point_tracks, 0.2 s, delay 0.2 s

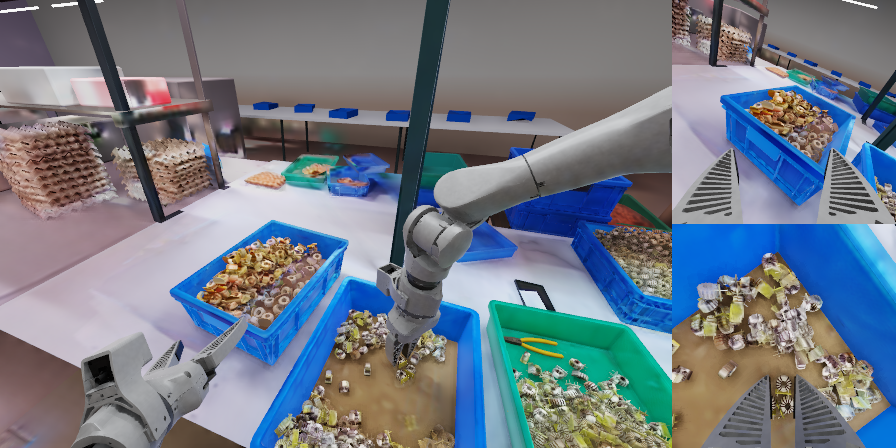R 141 293 605, -3 83 55, 86 -26 45, 30. L -232 207 503, 0 -13 99, 94 -34 -5, 119. Base. Camera 594, 0 -87 -50
0: (409.1, 321.4, 0.539)
1: (390.7, 360.9, 0.594)
2: (407.6, 350.2, 0.616)
10: (171.8, 381.1, 0.384)
11: (245.3, 323.1, 0.499)
12: (176.8, 347.4, 0.506)
base: (0.000, 0.000, 0.000)

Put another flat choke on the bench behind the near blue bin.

0: (409.2, 321.6, 0.541)
1: (394.8, 358.4, 0.601)
2: (403.7, 352.9, 0.613)
10: (171.7, 381.2, 0.384)
11: (245.3, 323.1, 0.499)
12: (176.8, 347.4, 0.506)
